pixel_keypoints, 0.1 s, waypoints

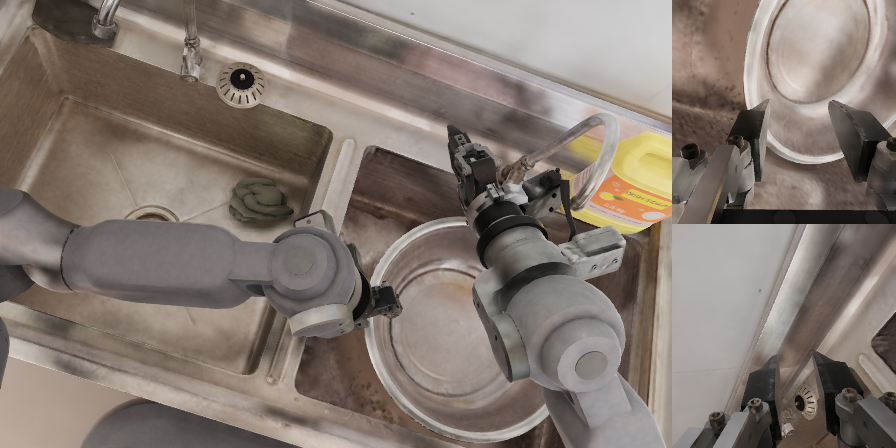R 142 -103 733, -19 -67 72, 20 69 70, 24. L 64 136 867, 30 29 91, 91 -36 -19, 39. Camera 863, 19 -29 -94

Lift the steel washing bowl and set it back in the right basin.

R651468500615349497618396502 L535651551562656555521672547
